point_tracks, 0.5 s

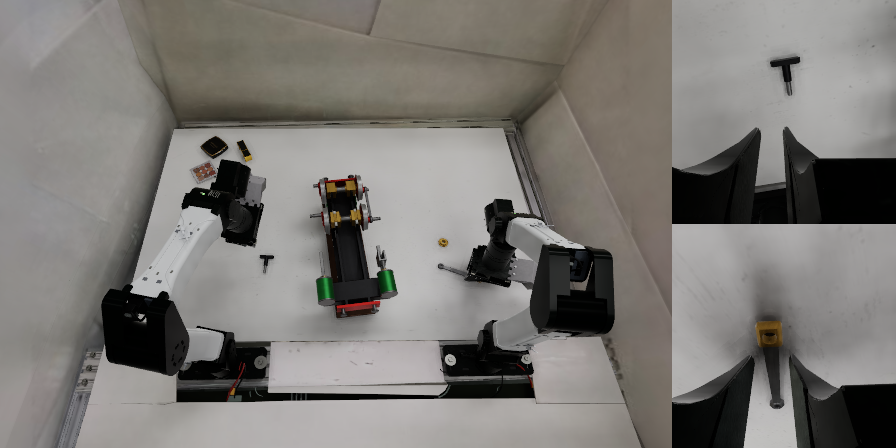R 359 129 1007, 11 55 83, -38 80 -48, 30. L -209 41 921, 9 16 98, 98 17 -11, 19. Camera 953, 0 -51 -86
0: (481.8, 250.8, 0.908)
1: (474.5, 265.1, 1.019)
2: (470.6, 281.4, 0.995)
10: (231.4, 234.3, 0.802)
11: (256.8, 242.2, 0.918)
12: (241.3, 239.4, 0.923)

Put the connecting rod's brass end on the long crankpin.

0: (481.5, 251.3, 0.910)
1: (473.0, 270.1, 1.014)
2: (471.5, 276.7, 1.004)
10: (231.3, 234.3, 0.803)
11: (256.8, 242.3, 0.918)
12: (241.2, 239.5, 0.923)
